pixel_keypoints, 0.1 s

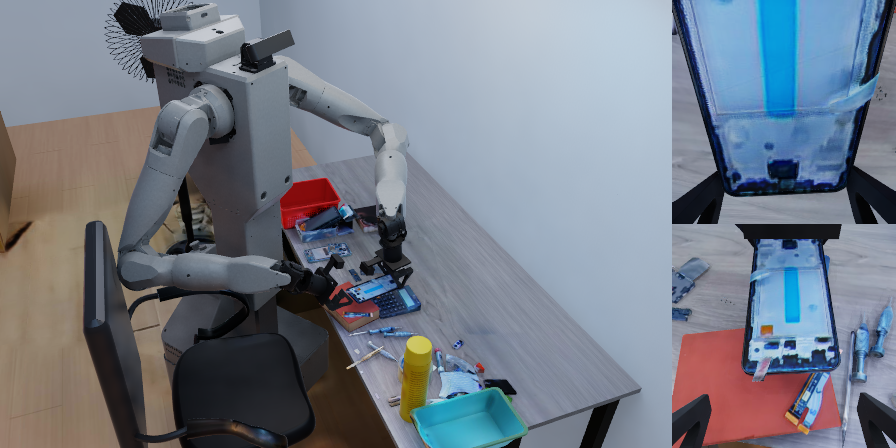R 16 204 1813, 70 29 66, 47 50 -72, 89. L 178 168 1889, 9 79 61, -47 -50 72, 73. Camera 1309, 0 -83 -56

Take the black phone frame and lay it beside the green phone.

R475589501497588499513618503 L556536500550570497564591503
